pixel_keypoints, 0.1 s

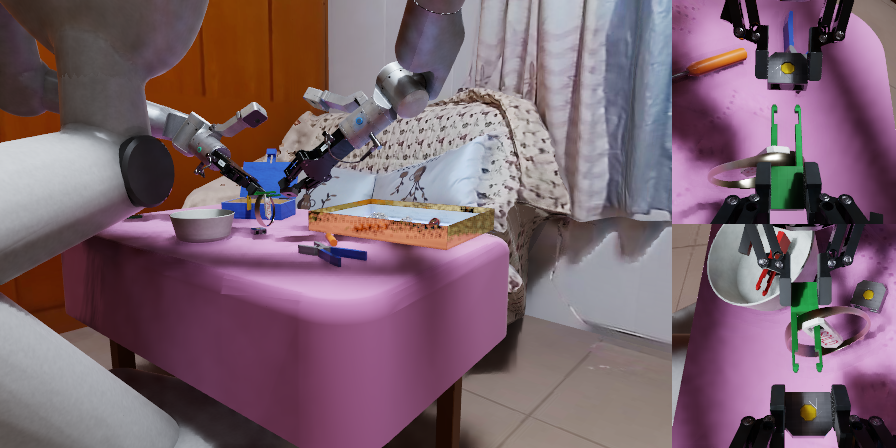R -80 -71 838, -76 60 26, 50 28 82, 26. L -155 -66 881, 65 52 -56, -48 -28 -83, 18. Camera 180, -1 -98 -17

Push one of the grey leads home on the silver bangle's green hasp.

R505379501452438514458444489 L388408500416446509423452492
